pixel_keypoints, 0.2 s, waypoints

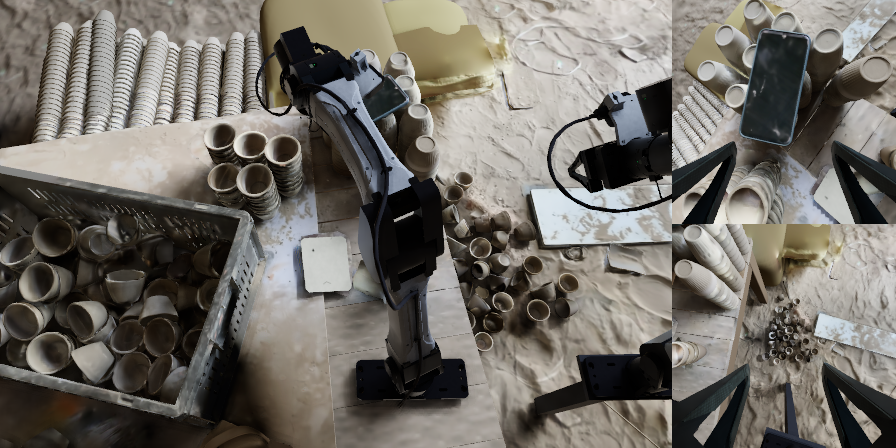R 428 -99 795, -14 -3 99, 95 -30 12, 77. L 15 -193 890, 27 -3 96, 70 69 -17, 98. Camera 914, -2 -45 -89

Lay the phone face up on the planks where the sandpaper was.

R815400500731424500784398500 L493290518536352509497280515
